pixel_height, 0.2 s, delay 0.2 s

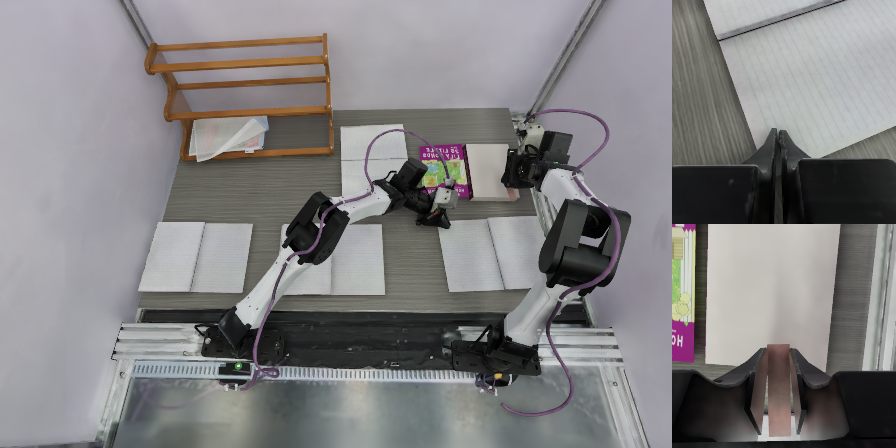R 443 865 599, -5 72 69, 100 3 4, 17. L 269 926 488, 88 35 -33, -35 0 -94, 0. Camera 949, -4 88 47, 100 5 0

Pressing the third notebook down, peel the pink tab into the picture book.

R511165076508513496494 L451219052504501494500
